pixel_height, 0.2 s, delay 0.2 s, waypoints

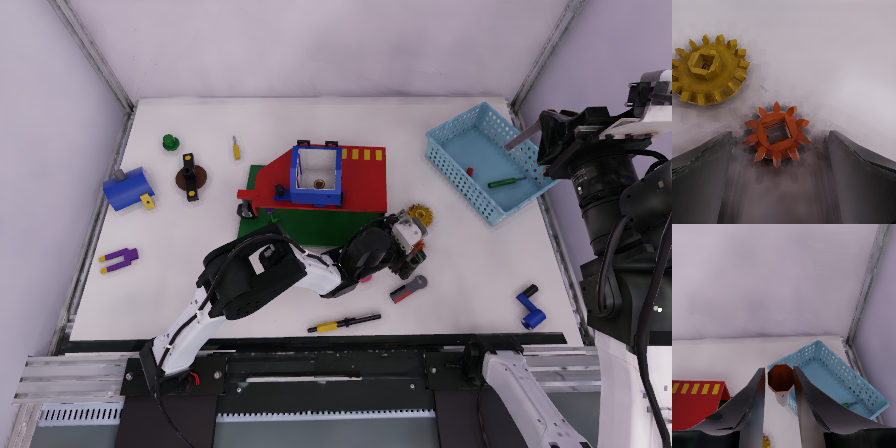R 293 365 351, -2 -8 100, 100 0 2, 20. L 191 819 373, 82 27 50, 51 1 -86, 69. Camera 837, 1 88 47, 100 -1 0

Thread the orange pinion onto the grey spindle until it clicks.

R559117471499499500480 L413244019499499500501
